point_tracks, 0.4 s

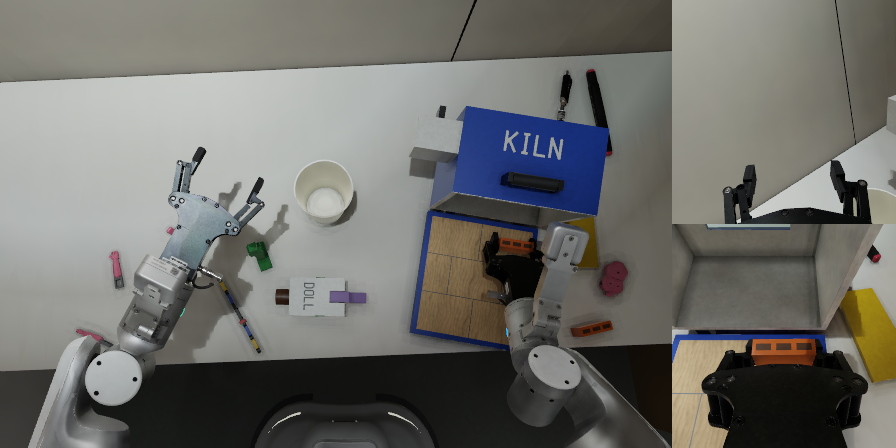R 273 34 814, 13 -62 78, 99 17 -4, 50. L -131 -60 637, 44 -89 12, 89 45 10, 70. Camera 866, -1 -19 -98
0: (524.6, 303.6, 0.721)
1: (490.9, 242.6, 0.816)
2: (536.2, 250.1, 0.813)
10: (179.7, 263.8, 0.622)
11: (261.1, 191.4, 0.642)
12: (192.8, 156.6, 0.632)

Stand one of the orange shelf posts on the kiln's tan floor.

0: (521.7, 304.4, 0.733)
1: (492.9, 245.0, 0.828)
2: (529.5, 251.1, 0.825)
10: (179.8, 263.7, 0.622)
11: (261.2, 191.2, 0.641)
12: (192.9, 156.5, 0.632)
